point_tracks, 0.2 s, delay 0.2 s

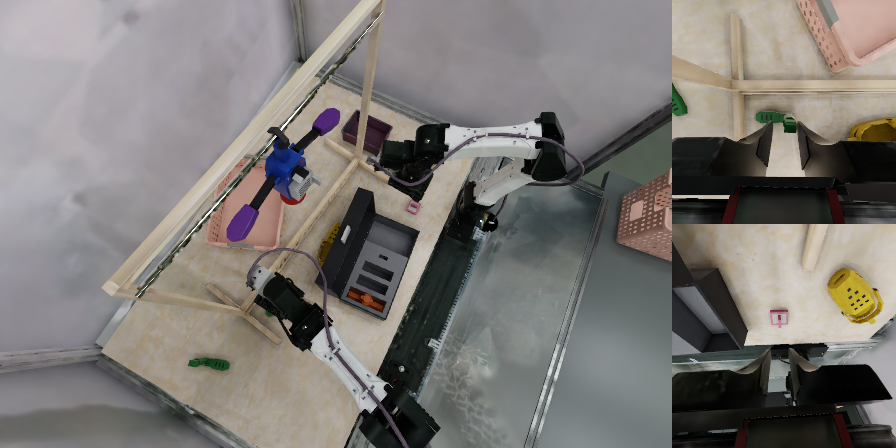R 234 -89 968, 0 29 96, 46 -85 25, 30. L -157 195 913, -57 -16 81, 57 -78 25, 39. Camera 1007, 0 -31 -95
0: (427.8, 175.7, 0.853)
1: (413.4, 200.5, 0.962)
2: (420.3, 186.2, 0.974)
10: (299.8, 311.6, 0.817)
11: (285.1, 286.4, 0.921)
12: (271.8, 304.6, 0.906)

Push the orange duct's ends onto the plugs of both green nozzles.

0: (427.9, 175.7, 0.853)
1: (413.4, 200.4, 0.962)
2: (420.4, 186.2, 0.974)
10: (300.0, 312.1, 0.794)
11: (284.9, 285.2, 0.897)
12: (270.4, 304.5, 0.882)
